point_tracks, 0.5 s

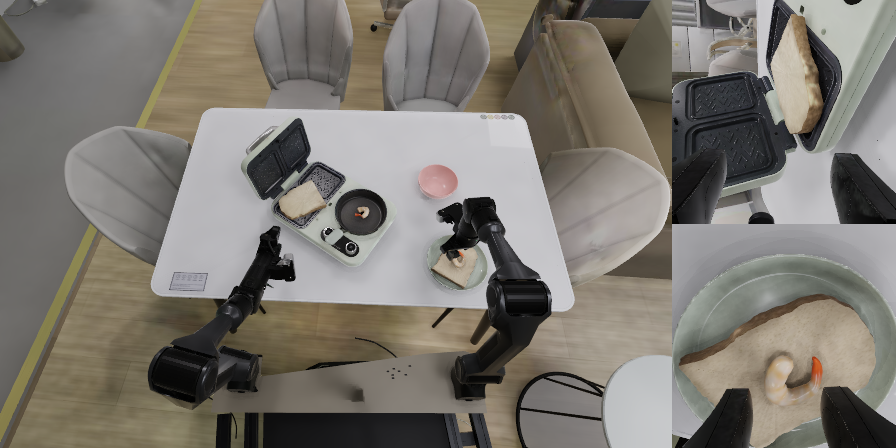R 355 77 1032, 8 50 86, 90 -41 16, 36. L -165 42 982, 24 -64 73, -6 74 67, 54. Camera 1035, -2 -47 -88
0: (468.4, 230.5, 0.928)
1: (450.1, 254.7, 1.027)
2: (466.3, 246.5, 1.036)
10: (259.3, 271.2, 0.894)
11: (277.0, 248.6, 1.006)
12: (275.7, 229.4, 0.957)

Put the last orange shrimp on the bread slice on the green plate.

0: (492.1, 231.8, 0.850)
1: (465.2, 251.6, 0.959)
2: (487.7, 240.9, 0.965)
10: (259.3, 271.2, 0.894)
11: (277.1, 248.7, 1.007)
12: (275.8, 229.4, 0.957)
